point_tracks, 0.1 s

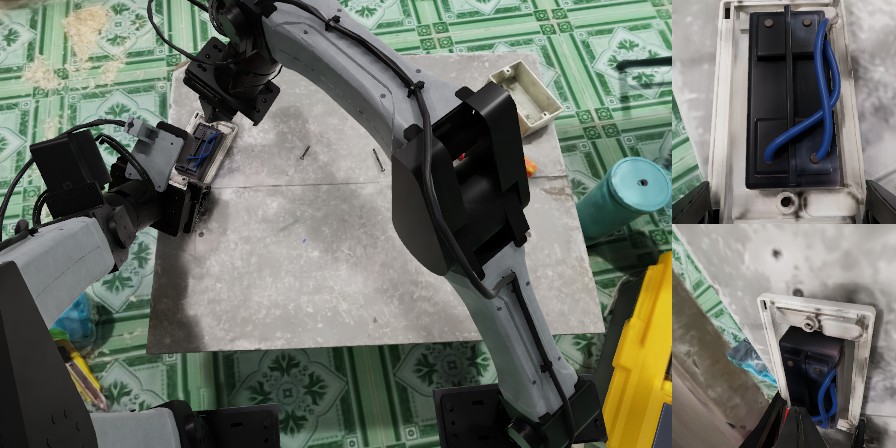R -166 -148 635, -54 30 79, 77 55 32, 0. L -218 -61 667, 23 -36 90, 92 38 -8, 69. Camera 640, 4 -30 -95
0: (247.4, 63.7, 0.541)
1: (205.7, 109.4, 0.632)
2: (218.4, 118.8, 0.638)
10: (128.4, 209.5, 0.558)
11: (209.8, 192.8, 0.663)
12: (153.5, 169.5, 0.670)

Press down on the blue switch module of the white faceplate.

0: (241.0, 65.6, 0.544)
1: (199.0, 110.7, 0.633)
2: (211.7, 120.1, 0.640)
10: (131.1, 207.2, 0.561)
11: (199.7, 185.9, 0.667)
12: (169.7, 172.8, 0.671)
